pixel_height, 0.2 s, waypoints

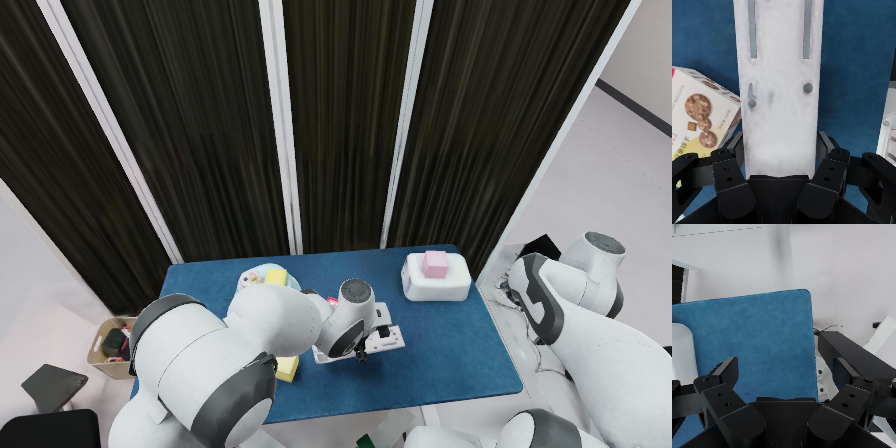R 521 816 429, 0 100 0, 0 0 -100, 85. L 81 990 454, 7 100 7, 18 5 -98, 61. Camera 1106, 1 72 69, 100 -2 0

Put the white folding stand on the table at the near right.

R532325290 L372347112497501503460
